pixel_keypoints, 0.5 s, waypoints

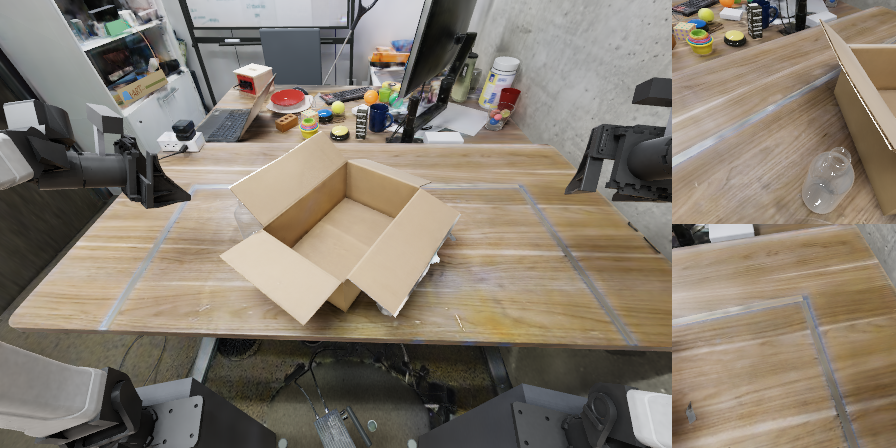R 458 -53 477, 17 -6 98, 97 17 -16, 74. L -331 -68 558, 62 -15 77, 74 43 -52, 74. Camera 542, -1 -69 -73

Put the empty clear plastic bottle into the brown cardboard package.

L288455593362473534355437546
